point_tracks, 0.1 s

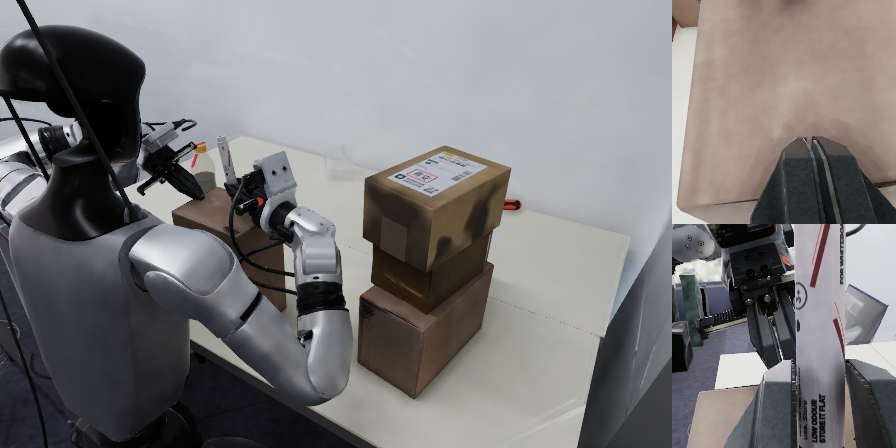R -156 -61 754, -74 -47 48, 66 -38 65, 15. L -232 -50 816, 76 64 -11, -58 58 -57, 0. Camera 595, 1 -86 -51
0: (289.1, 220.8, 0.697)
1: (226.1, 188.6, 0.743)
2: (243.8, 181.3, 0.765)
10: (146.3, 149.3, 0.829)
11: (192.9, 197.5, 0.810)
12: (201.7, 190.9, 0.821)

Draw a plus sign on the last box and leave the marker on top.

0: (289.2, 220.8, 0.697)
1: (230.0, 187.0, 0.747)
2: (240.2, 182.8, 0.760)
10: (146.0, 150.8, 0.830)
11: (191.7, 199.9, 0.812)
12: (200.7, 193.6, 0.823)
